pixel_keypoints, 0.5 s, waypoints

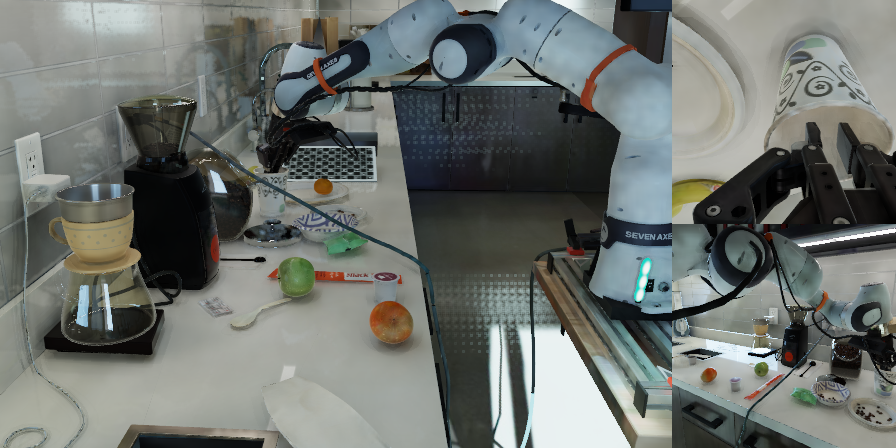R -165 -127 1708, -30 80 52, -64 23 -73, 20. Camera 490, 0 -96 -30

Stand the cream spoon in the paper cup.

R455320467447386466437389468
